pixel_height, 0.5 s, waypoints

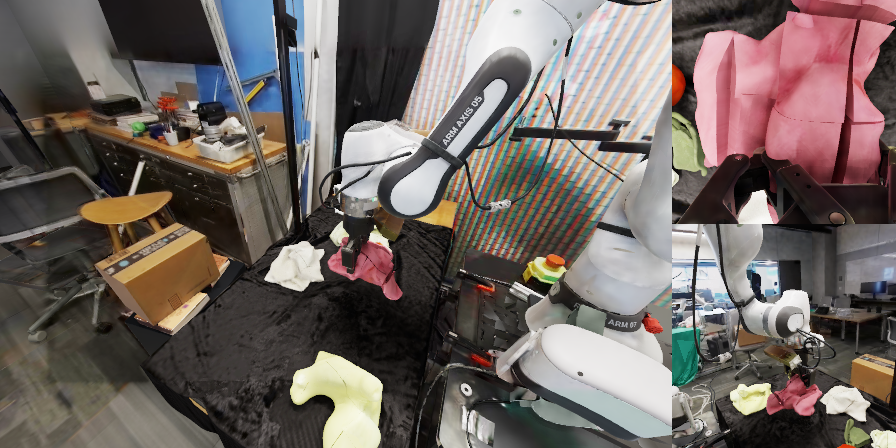R 59 450 472, 1 100 -1, -42 0 -91, 64. Camera 616, 1 57 82, 100 -2 0

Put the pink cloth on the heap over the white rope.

R373221195500423500461
